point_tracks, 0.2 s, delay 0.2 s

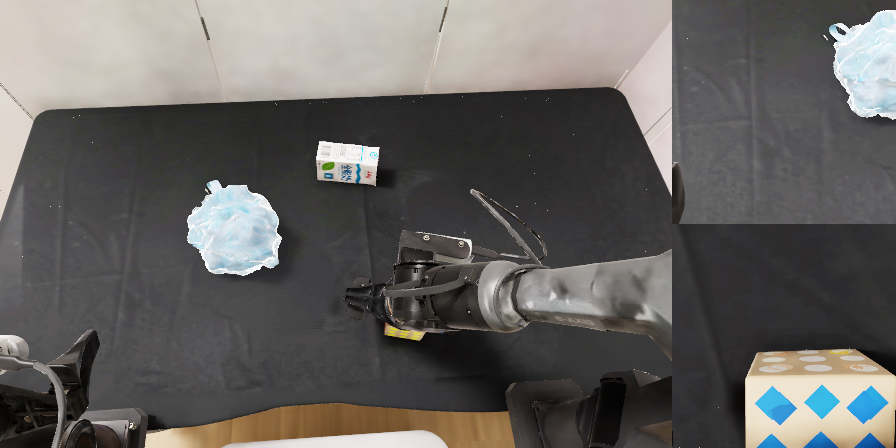R 96 121 645, 6 22 97, 98 17 -9, 99. L -295 120 429, 0 -43 90, 100 -2 -1, 99. Camera 684, 0 -45 -89
0: (410.4, 302.6, 0.528)
1: (361.6, 298.8, 0.651)
2: (442.0, 313.9, 0.639)
10: (-67.7, 458.6, 0.320)
11: (95.2, 345.6, 0.428)
12: (-25.5, 347.9, 0.429)

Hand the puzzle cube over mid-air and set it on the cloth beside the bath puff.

0: (414.4, 303.1, 0.540)
1: (366.3, 299.3, 0.663)
2: (445.3, 315.3, 0.650)
